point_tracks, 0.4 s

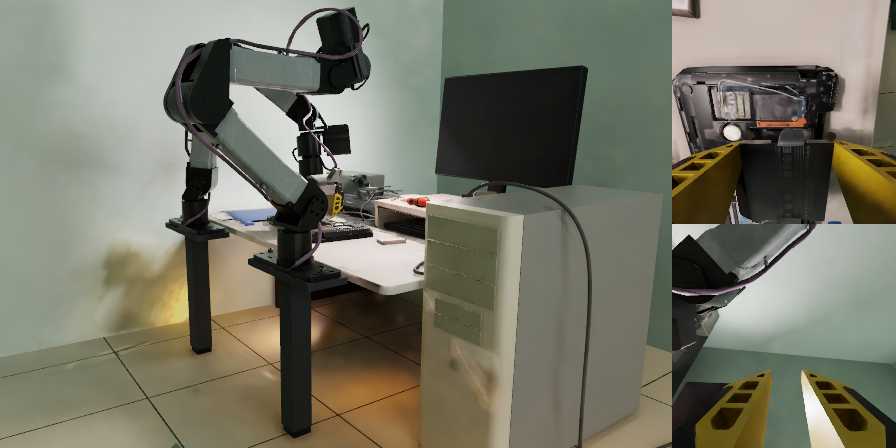R 3 -350 1173, -17 -36 92, -20 -90 -39, 29. L -50 -21 1324, 9 100 1, -87 8 -48, 82. Camera 278, 0 -98 -19
0: (348.5, 63.6, 1.063)
1: (339.7, 69.8, 1.183)
2: (335.1, 46.3, 1.163)
10: (310.5, 164.9, 1.323)
11: (295.4, 216.7, 1.300)
12: (333.7, 213.5, 1.349)

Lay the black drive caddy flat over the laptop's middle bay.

0: (348.4, 63.6, 1.063)
1: (339.6, 69.6, 1.182)
2: (335.0, 46.6, 1.164)
10: (310.7, 170.7, 1.326)
11: (300.9, 222.3, 1.309)
12: (330.7, 219.1, 1.347)
